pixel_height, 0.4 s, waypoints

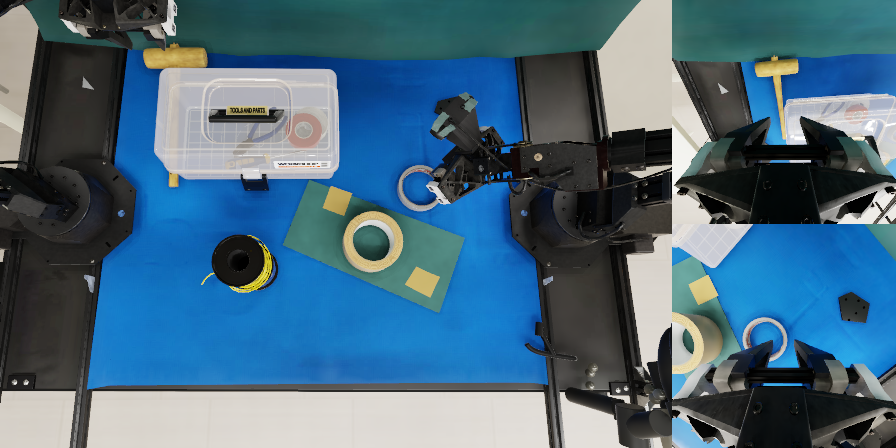R 229 735 262, -32 90 28, 67 1 74, 34. L -289 602 423, 3 99 12, 100 -3 -3, 50. Camera 793, 4 98 20, 100 -4 0

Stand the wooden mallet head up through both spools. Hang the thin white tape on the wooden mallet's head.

R440167058500500500499 L153047132494493503500
